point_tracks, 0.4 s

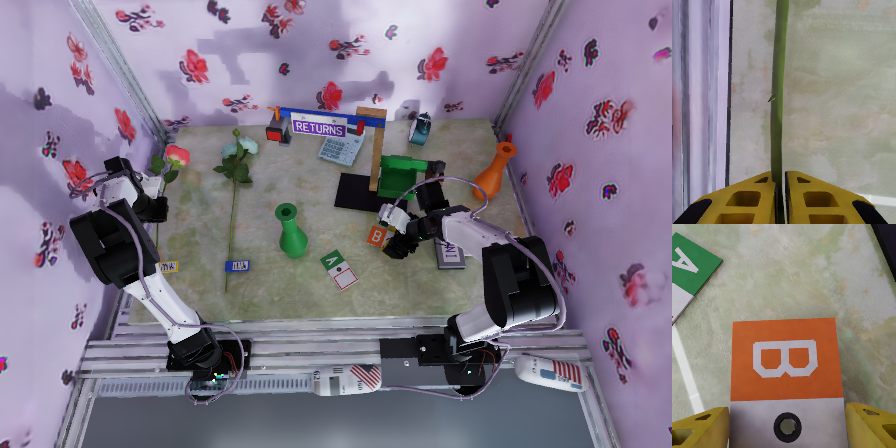R 146 40 997, -55 22 81, 38 -79 48, 57. L -506 -19 1050, -7 26 96, 99 -6 8, 4. Camera 942, -2 -51 -86
0: (422.1, 229.5, 0.900)
1: (385.2, 250.6, 0.979)
2: (394.0, 227.6, 1.015)
10: (140.5, 204.4, 0.935)
11: (163.5, 217.2, 1.051)
12: (154.9, 217.6, 1.049)

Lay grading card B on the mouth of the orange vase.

0: (462.6, 220.2, 0.817)
1: (419.5, 229.4, 0.915)
2: (434.7, 211.7, 0.936)
10: (152.5, 184.2, 0.843)
11: (170.4, 192.4, 0.962)
12: (162.3, 192.9, 0.958)
